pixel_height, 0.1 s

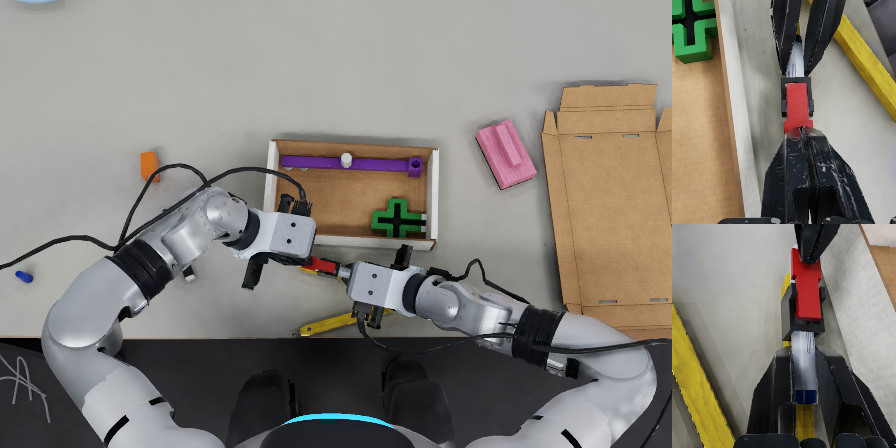R 19 913 199, -71 61 35, 24 -25 94, 12. L -40 889 213, 63 76 -15, -22 0 -97, 0. Camera 938, 0 96 28, 100 0 0

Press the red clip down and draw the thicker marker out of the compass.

R350274025500500500488 L305262042501500501500
